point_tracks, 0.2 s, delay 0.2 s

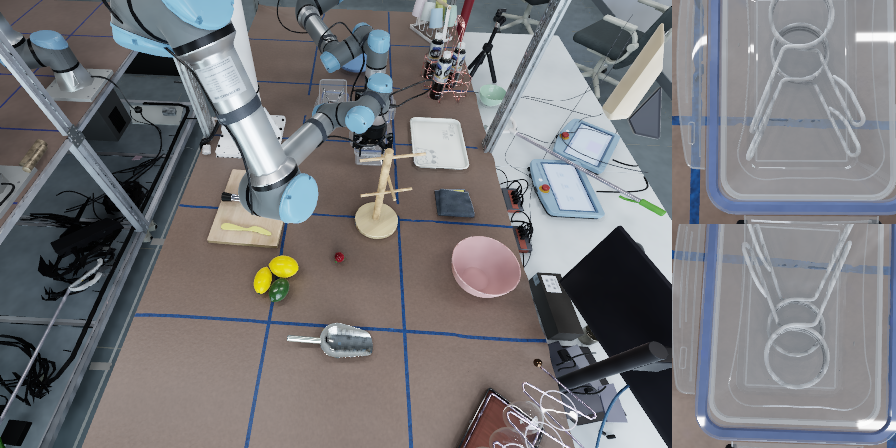R 132 -262 1302, 0 53 85, 100 5 -3, 79. L 145 -451 1434, -2 61 79, -100 -6 2, 79. Camera 1002, 1 -57 -82
0: (374.0, 130.5, 1.200)
1: (357.8, 154.1, 1.303)
2: (384.1, 155.2, 1.300)
10: (373.8, 89.2, 1.339)
11: (358.9, 115.2, 1.435)
12: (382.7, 116.4, 1.433)

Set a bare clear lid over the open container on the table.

0: (373.6, 133.2, 1.211)
1: (356.5, 156.3, 1.314)
2: (384.8, 157.4, 1.312)
10: (373.3, 92.1, 1.351)
11: (357.5, 117.6, 1.447)
12: (383.1, 118.8, 1.445)
